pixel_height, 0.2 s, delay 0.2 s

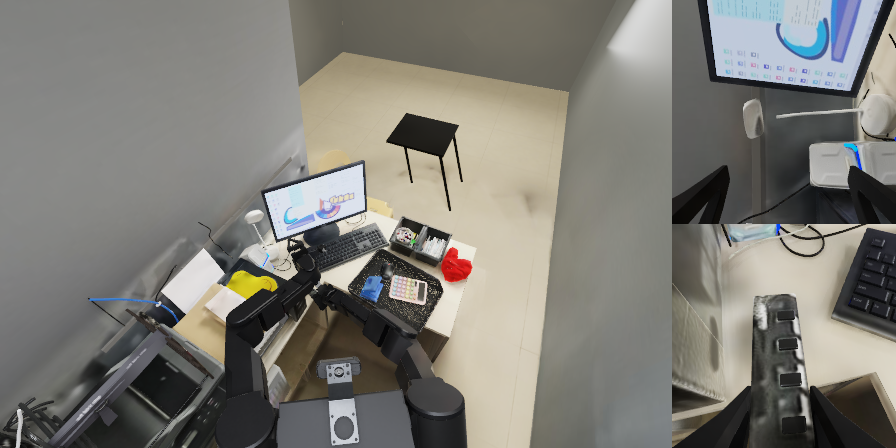R -132 1261 693, -61 60 52, 65 -1 76, 37. L -210 1045 787, -52 18 84, 17 98 -11, 81. Camera 1316, -2 75 66, 100 3 0

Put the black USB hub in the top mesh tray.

R323292076499511504463 L293248271500500500501
